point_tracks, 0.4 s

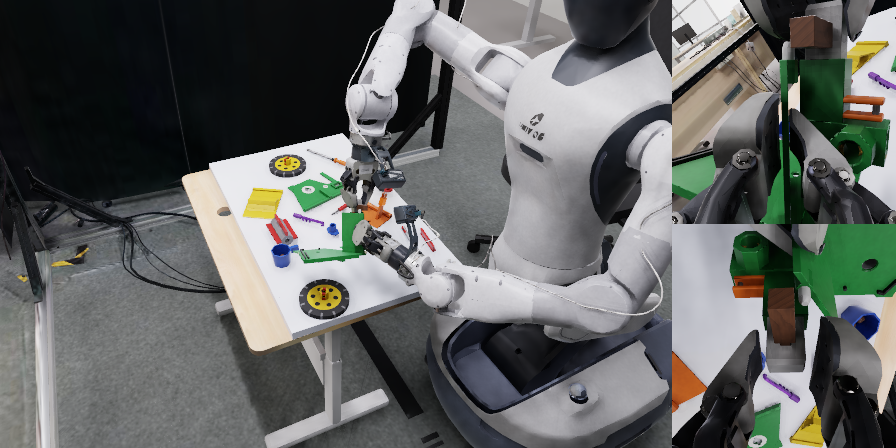R 50 -48 1281, -12 94 32, -87 6 -48, 31. L 53 10 1256, -74 -55 40, 53 -9 84, 4. Camera 971, 0 -78 -63
0: (363.4, 155.5, 1.242)
1: (365.7, 203.8, 1.293)
2: (347.8, 204.6, 1.268)
10: (398.0, 256.9, 1.209)
11: (360.8, 227.5, 1.266)
12: (355.9, 228.5, 1.246)

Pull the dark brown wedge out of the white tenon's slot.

0: (368.4, 144.1, 1.221)
1: (370.0, 193.4, 1.273)
2: (352.6, 194.2, 1.249)
10: (398.1, 256.7, 1.208)
11: (360.5, 227.5, 1.265)
12: (356.3, 228.3, 1.248)
